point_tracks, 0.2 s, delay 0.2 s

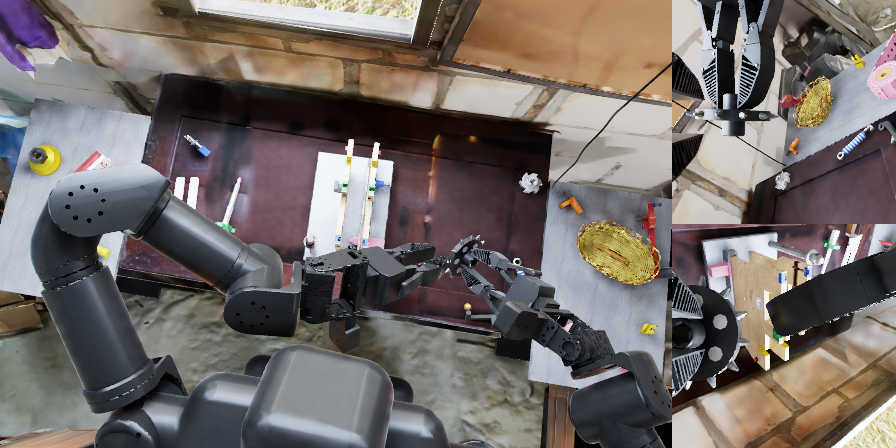R 236 66 1065, -55 -49 68, 42 -86 -28, 23. L 164 57 1028, 82 -18 55, -56 -48 68, 25. Camera 1376, 0 -19 -98
0: (526.6, 302.5, 0.984)
1: (467.6, 273.1, 1.071)
2: (479.5, 252.0, 1.059)
10: (378.2, 274.7, 0.963)
11: (425.7, 251.4, 1.044)
12: (443.8, 265.3, 1.013)

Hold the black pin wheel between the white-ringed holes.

0: (526.3, 302.6, 0.984)
1: (470.4, 267.5, 1.068)
2: (476.0, 257.7, 1.062)
10: (395.3, 271.6, 0.980)
11: (440.7, 248.7, 1.061)
12: (458.3, 262.0, 1.032)
